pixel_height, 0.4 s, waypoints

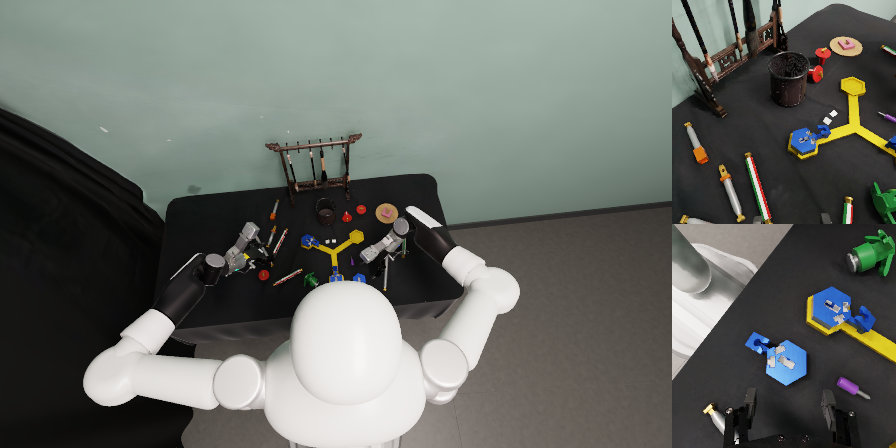R 101 1196 386, -48 80 -37, -61 0 80, 63. L -282 1116 435, 48 70 52, 74 0 -67, 56. Camera 1267, -2 90 44, 100 2 0

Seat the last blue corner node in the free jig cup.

R361278023500500500501
